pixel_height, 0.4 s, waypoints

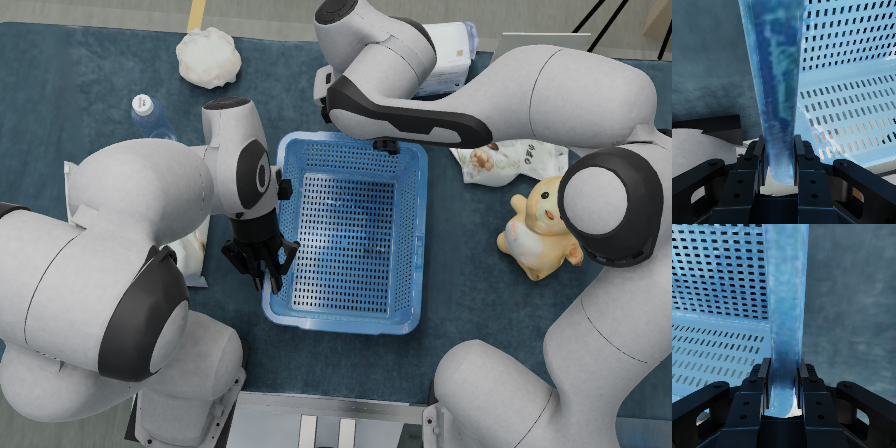R 103 1167 502, 31 92 -23, 8 21 97, 17. L -111 1172 248, 13 76 -64, 97 -23 -8, 17. Camera 1288, 0 96 29, 100 0 0

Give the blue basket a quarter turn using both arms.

R394145109496500498484 L271284106505497499483
